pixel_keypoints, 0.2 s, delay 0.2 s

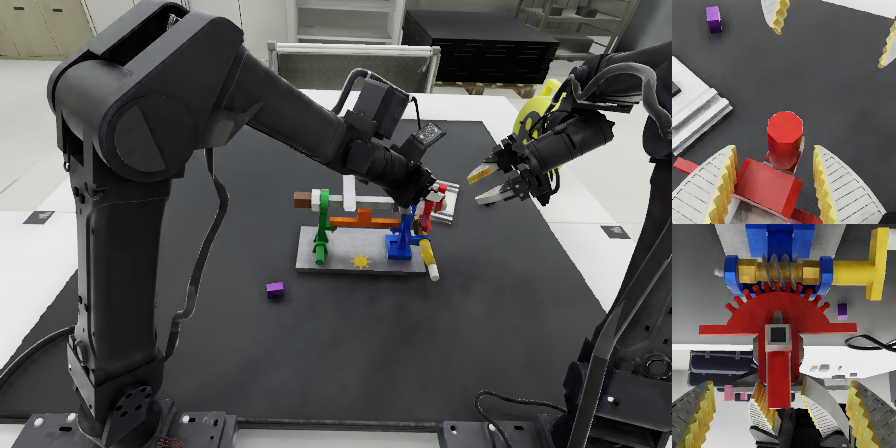R 250 -64 622, -80 44 41, -1 67 -74, 53. L 167 -60 622, 76 23 62, 38 61 -69, 31. Camera 522, 4 -76 -65

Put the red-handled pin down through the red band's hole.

R713392500636427503648466497 L549385459600435478583419472
